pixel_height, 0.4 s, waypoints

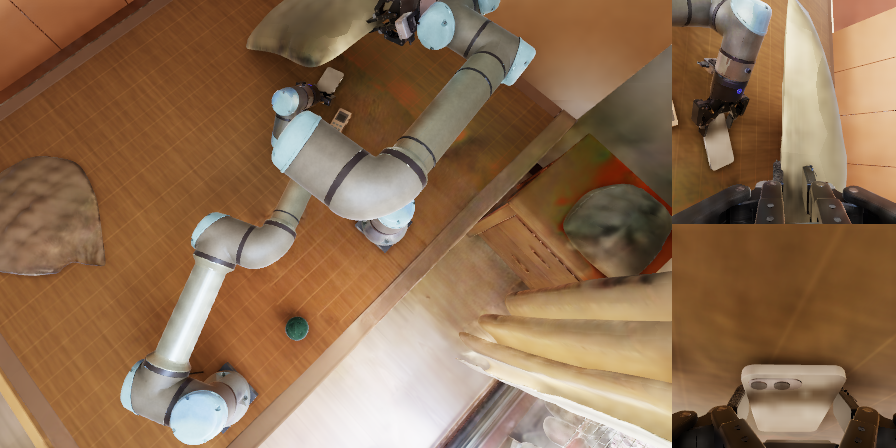R -49 1135 795, 34 70 63, -88 0 47, 72. L 98 768 740, -68 63 37, -44 -76 48, 17. Camera 1141, 0 97 25, 100 0 0

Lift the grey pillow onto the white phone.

R323091005499500500516 L373024372500500500483
